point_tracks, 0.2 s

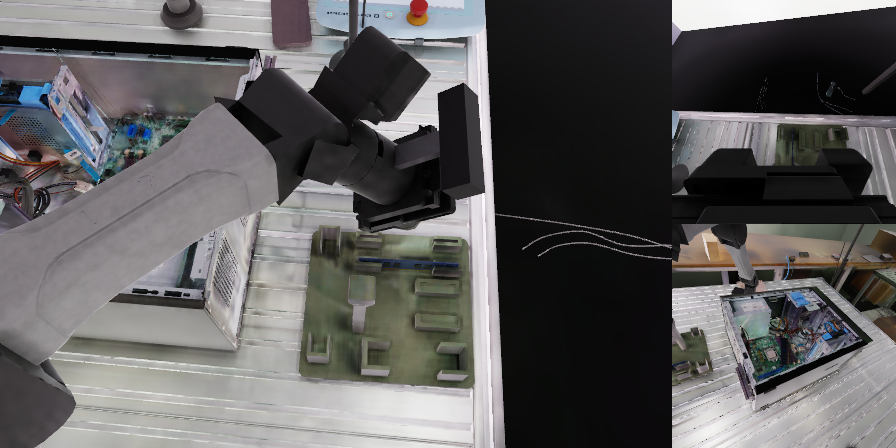R 78 -13 586, 66 27 70, -3 94 -33, 28. Camera 676, -2 -45 -89
0: (334.5, 177.5, 0.502)
1: (405.1, 192.8, 0.594)
2: (405.8, 232.9, 0.578)

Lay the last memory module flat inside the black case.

0: (348.0, 190.3, 0.524)
1: (409.0, 207.9, 0.620)
2: (408.8, 247.2, 0.602)
